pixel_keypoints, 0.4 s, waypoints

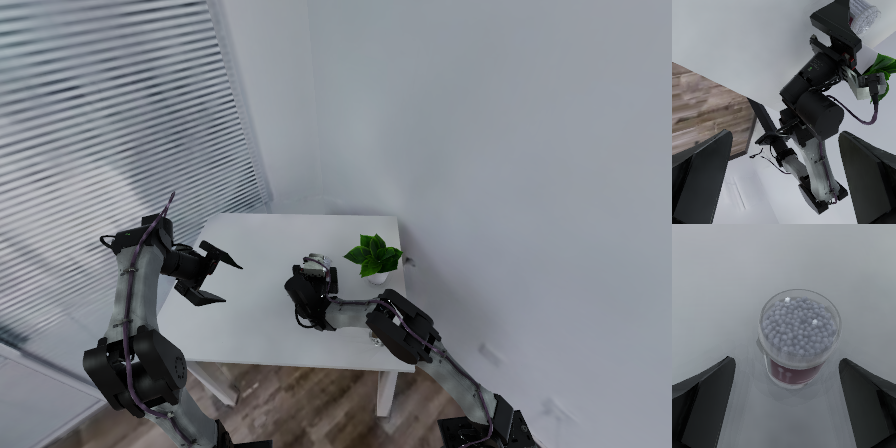R -53 166 991, 13 -57 81, 99 4 -14, 86. L -278 150 753, 46 37 81, 44 -89 16, 86. Camera 867, -3 -70 -71

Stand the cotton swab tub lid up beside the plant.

R473627395463578407500583404 L353570500404557501382617499
